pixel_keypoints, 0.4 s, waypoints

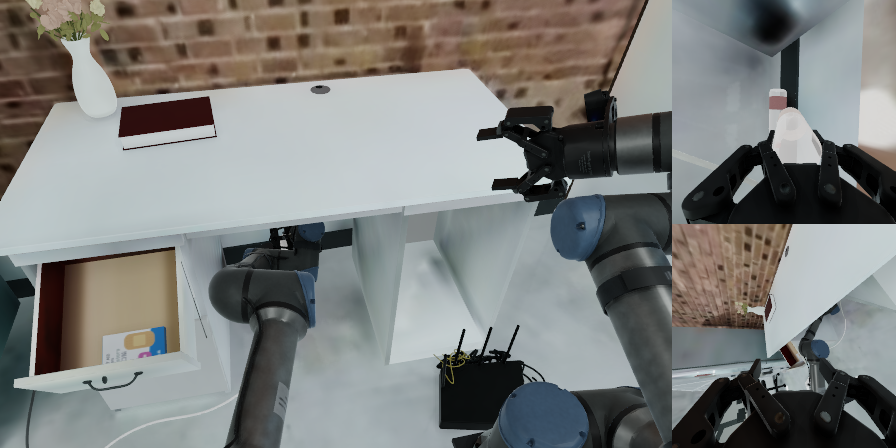R 226 -96 711, -81 2 59, 41 73 55, 88. L -171 61 1642, -34 16 93, -20 -97 10, 60. Camera 603, 0 -75 -66

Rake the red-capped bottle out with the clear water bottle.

R734393500 L461523510451522508453539510
